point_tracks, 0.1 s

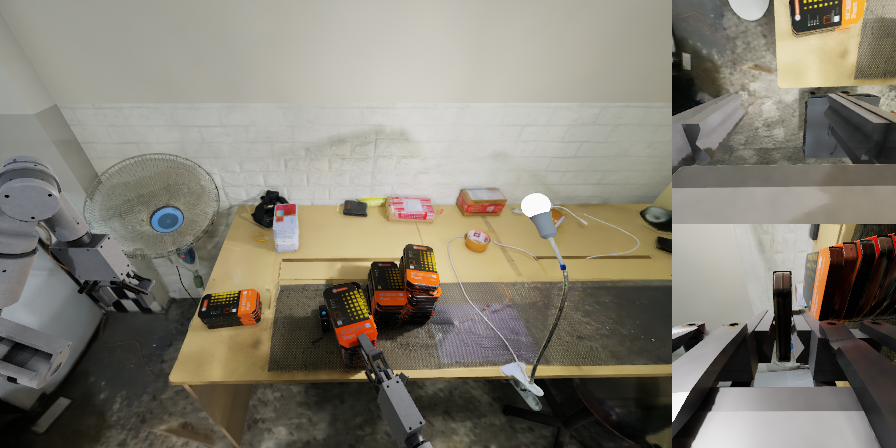R 67 291 704, -39 -57 72, -2 79 61, 15. L -478 184 676, -1 75 66, 100 1 -1, 74. Base. Camera 919, 0 -76 -65
0: (389.6, 393.4, 0.617)
1: (364.1, 340.3, 0.693)
2: (363.0, 348.1, 0.715)
10: (103.5, 269.7, 0.597)
11: (150.5, 303.6, 0.676)
12: (110.2, 302.9, 0.677)
base: (0.000, 0.000, 0.000)

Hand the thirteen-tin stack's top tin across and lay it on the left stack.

0: (383.6, 376.6, 0.621)
1: (353.5, 329.5, 0.695)
2: (353.1, 334.0, 0.708)
10: (103.7, 269.7, 0.597)
11: (150.6, 303.6, 0.676)
12: (110.3, 302.9, 0.677)
